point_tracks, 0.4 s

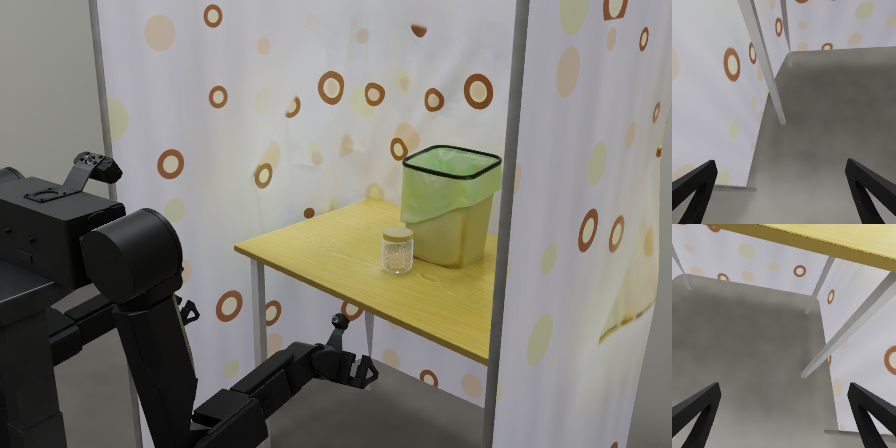R 43 317 1639, 61 29 74, 76 6 -65, 99. L -396 217 1949, 43 29 85, 79 32 -52, 100. Base. Camera 838, 0 -94 -34
0: (321.3, 361.8, 1.550)
1: (334.8, 365.8, 1.677)
2: (377.7, 375.8, 1.600)
10: (152.0, 298.8, 1.846)
11: (198.2, 317.5, 1.918)
12: (166.1, 299.8, 1.980)
base: (0.000, 0.000, 0.000)

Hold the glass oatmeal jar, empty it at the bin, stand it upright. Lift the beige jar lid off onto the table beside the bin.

0: (321.2, 356.8, 1.546)
1: (334.7, 361.4, 1.673)
2: (377.7, 371.2, 1.596)
10: (151.5, 294.5, 1.842)
11: (197.7, 313.6, 1.914)
12: (165.6, 296.1, 1.975)
